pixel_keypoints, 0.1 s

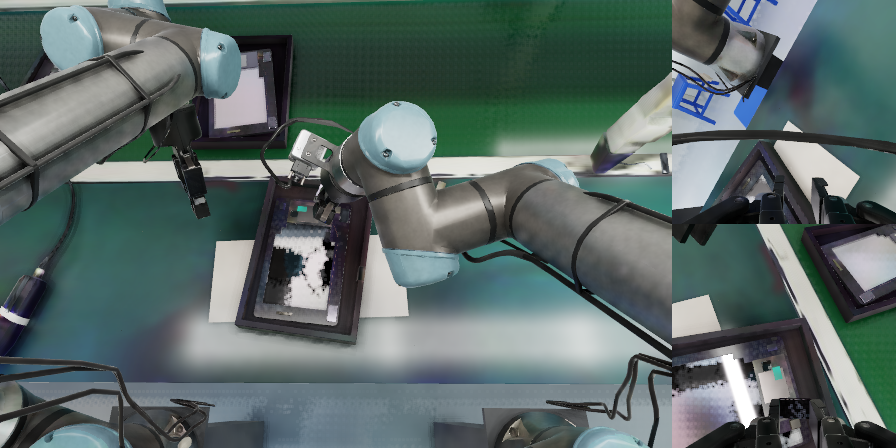R -19 -54 735, -28 12 95, 37 -90 22, 28. L -229 -27 724, 17 91 39, -44 -28 85, 26. Camera 779, -4 -40 -91

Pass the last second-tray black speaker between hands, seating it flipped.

R509421580508477565509463561 L331422451350488507363512524
